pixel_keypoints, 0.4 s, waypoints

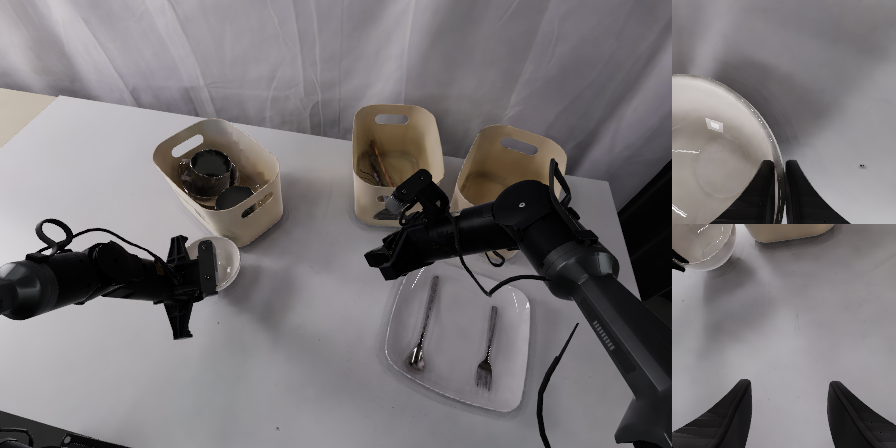R 72 40 546, -62 22 75, 62 -44 65, 42. L -226 117 633, 30 27 92, 17 93 -33, 6. Camera 641, 0 -58 -82

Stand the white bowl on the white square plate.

R613515501536553503556526498 L332611393388636403390617402
